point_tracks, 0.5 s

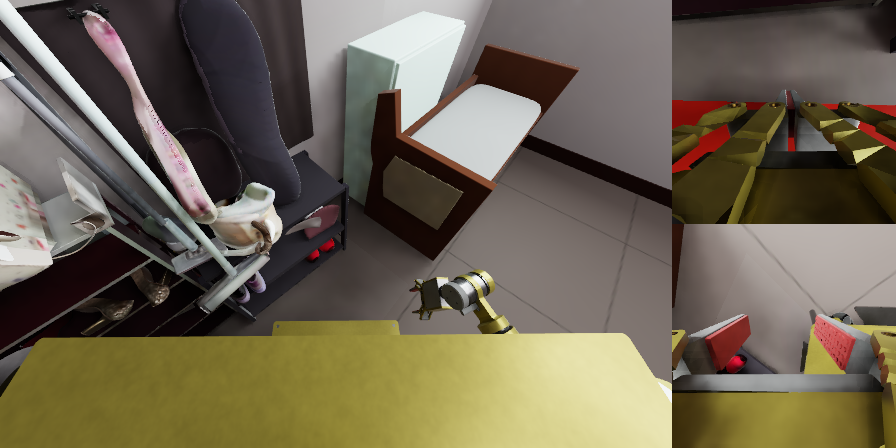R 296 293 867, -16 43 89, -2 90 -44, 70. L -536 642 942, -23 28 93, 78 -52 35, 0. Base. Camera 597, 0 -55 -83
0: (430.9, 296.5, 0.761)
1: (412.6, 289.1, 0.887)
2: (415.7, 314.0, 0.847)
10: (196.1, 391.1, 0.831)
11: (208.4, 377.8, 0.946)
12: (203.6, 381.4, 0.939)
base: (0.000, 0.000, 0.000)

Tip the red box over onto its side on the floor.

0: (430.9, 296.4, 0.761)
1: (412.6, 288.8, 0.887)
2: (415.7, 314.1, 0.847)
10: (195.7, 392.3, 0.827)
11: (208.3, 379.1, 0.942)
12: (203.6, 382.9, 0.935)
